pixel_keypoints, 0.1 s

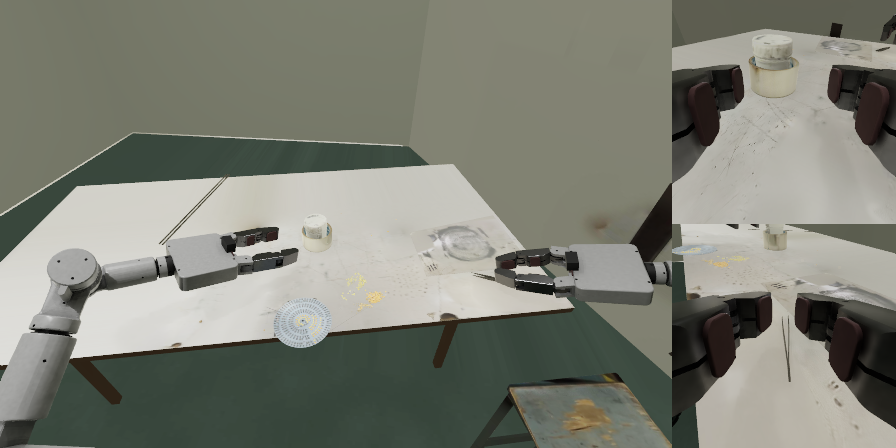R 424 118 836, -85 4 52, 42 -55 72, 35. L -144 55 887, 80 -14 59, 57 51 -65, 102. Base. Camera 659, -1 -79 -62

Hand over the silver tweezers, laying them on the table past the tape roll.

R716572502660581499661557505 L407542500460549497438511503 B500500500
